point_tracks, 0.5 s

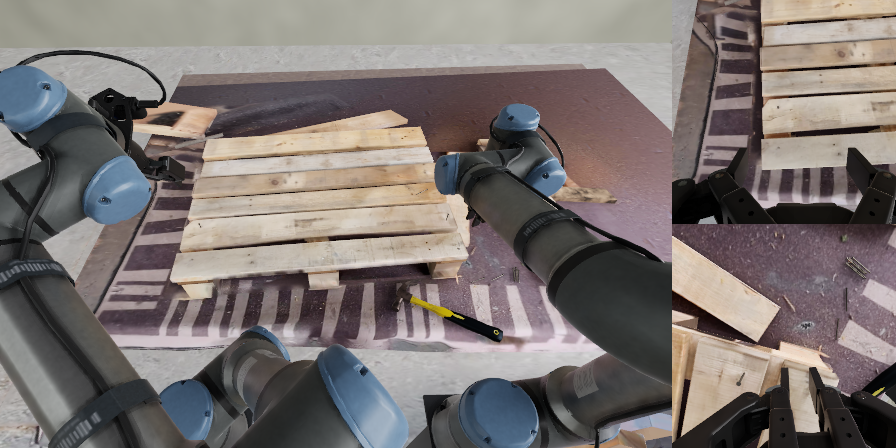R 365 -13 923, 2 64 77, 36 71 -60, 20. L -356 -82 693, -2 19 98, 100 -2 2, 88. Camera 894, -2 -64 -77
0: (487.8, 186.3, 0.831)
1: (469.1, 213.7, 0.935)
2: (478.1, 224.4, 0.911)
10: (121.7, 160.3, 0.575)
11: (184.3, 182.1, 0.694)
12: (129.6, 183.1, 0.692)

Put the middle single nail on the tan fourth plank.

0: (506.6, 232.0, 0.835)
1: (486.0, 253.9, 0.940)
2: (494.8, 265.7, 0.916)
